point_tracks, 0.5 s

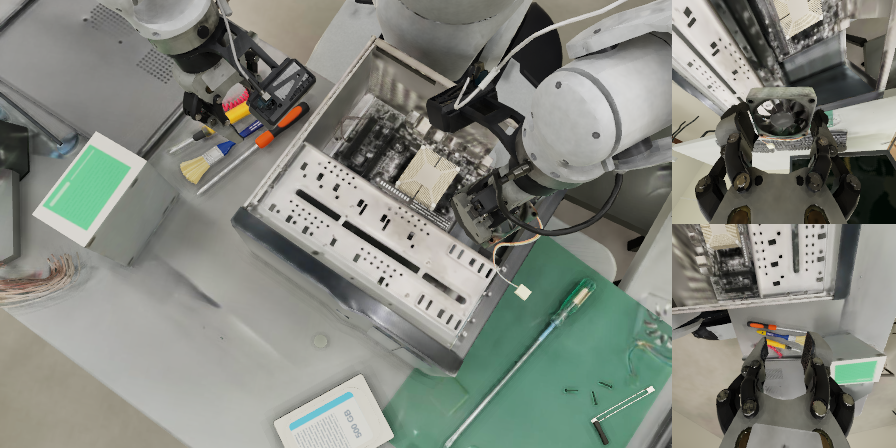R -112 -129 680, 26 45 85, -64 74 -20, 50. L 186 -21 646, -9 29 95, 85 -47 22, 77. Camera 862, 0 -25 -97
0: (198.1, 48.1, 0.578)
1: (263.4, 99.0, 0.687)
2: (225.4, 138.9, 0.673)
10: (540.7, 165.9, 0.532)
11: (527.6, 187.3, 0.657)
12: (462.2, 225.7, 0.635)

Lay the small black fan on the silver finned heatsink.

0: (198.3, 48.2, 0.578)
1: (263.5, 98.9, 0.687)
2: (225.5, 138.9, 0.673)
10: (500.3, 127.2, 0.564)
11: (484.0, 157.9, 0.685)
12: (450.2, 183.7, 0.674)
